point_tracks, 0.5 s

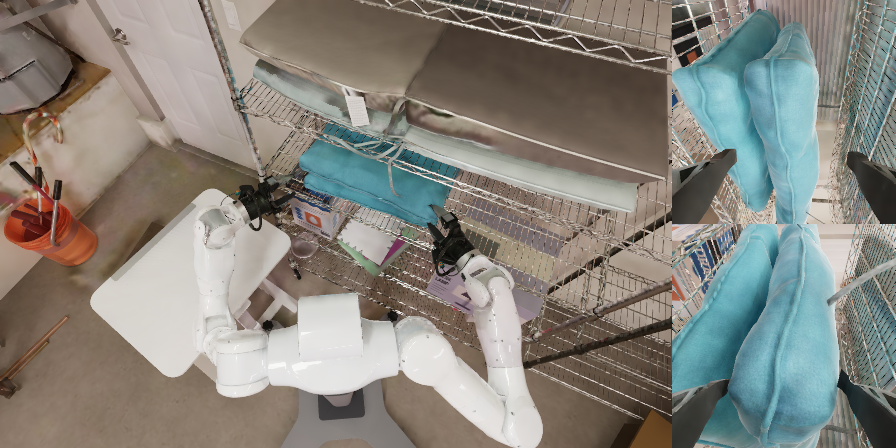R 294 -21 1026, -45 -71 54, -10 -56 -82, 88. L -140 -114 1062, 80 -49 35, 5 -52 -85, 88. Camera 1230, -2 -49 -87
0: (459.8, 247.0, 0.961)
1: (431.8, 227.0, 1.070)
2: (436.6, 206.1, 0.982)
10: (256.6, 205.5, 1.021)
11: (289.6, 176.2, 1.017)
12: (291.8, 197.4, 1.108)

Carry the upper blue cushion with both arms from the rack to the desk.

0: (455.4, 241.5, 0.970)
1: (427.8, 221.8, 1.078)
2: (432.5, 201.0, 0.989)
